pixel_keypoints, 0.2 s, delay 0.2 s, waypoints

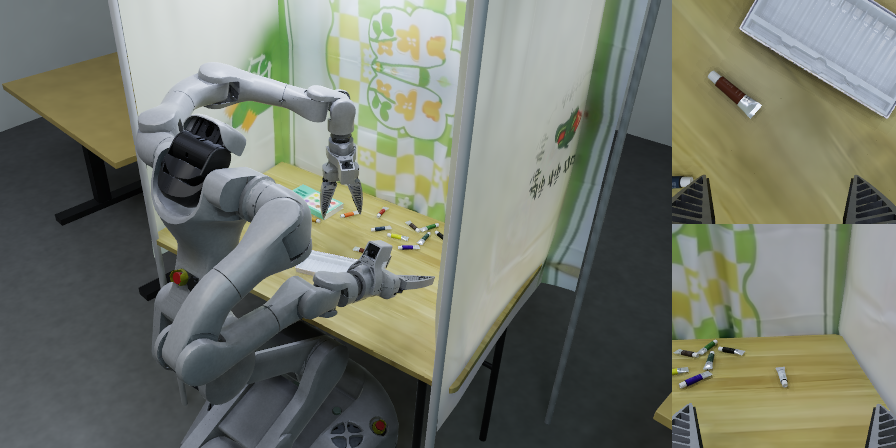R 182 113 1728, 61 -9 79, 76 37 -54, 119. L 16 -37 2051, 1 82 57, -98 12 -16, 98. Camera 1235, 0 -83 -56

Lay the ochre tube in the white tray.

R546579500552552499595584501 L486427532483482531495473532
